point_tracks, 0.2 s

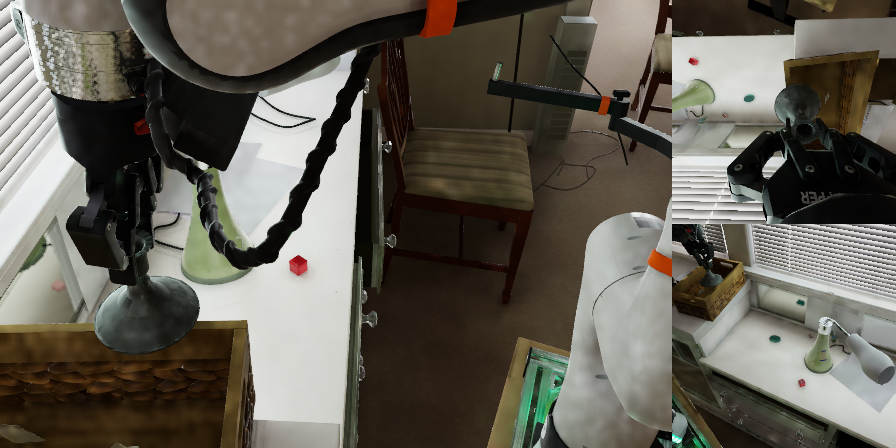R -172 25 536, -10 76 65, -10 64 -76, 42. Camera 785, 0 -79 -62
0: (115.4, 133.6, 0.458)
1: (144.6, 230.5, 0.559)
2: (119.6, 279.9, 0.512)

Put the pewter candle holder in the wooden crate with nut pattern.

0: (75.1, 160.4, 0.439)
1: (102.3, 276.5, 0.521)
2: (92.9, 295.0, 0.504)
